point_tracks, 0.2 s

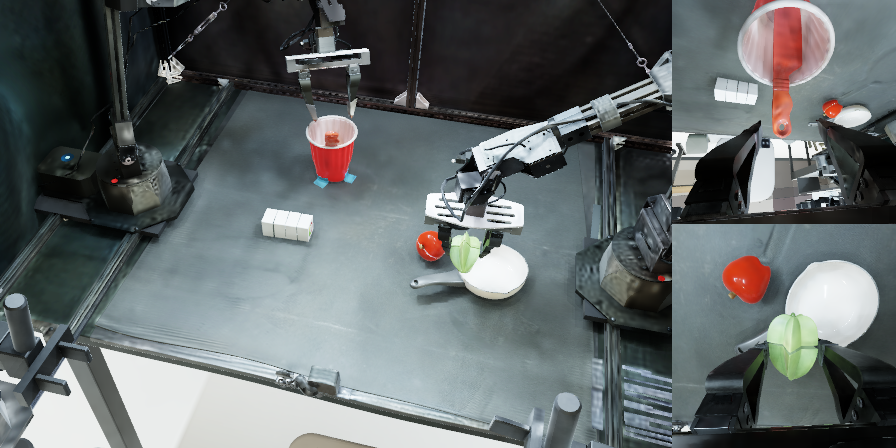R 215 45 1138, 1 58 82, 98 13 -11, 45. L -6 -203 1258, 10 94 31, 99 -13 9, 58. Camera 931, 0 -70 -71
0: (475.8, 208.2, 1.040)
1: (445.4, 248.3, 1.141)
2: (484.3, 253.7, 1.134)
10: (325.8, 47.5, 1.221)
11: (353.6, 111.6, 1.262)
12: (311.6, 116.7, 1.255)

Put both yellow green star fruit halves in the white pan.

0: (495.4, 206.4, 1.054)
1: (479.2, 247.6, 1.154)
2: (491.0, 250.2, 1.150)
10: (325.8, 47.5, 1.221)
11: (353.4, 111.6, 1.262)
12: (311.8, 116.7, 1.255)
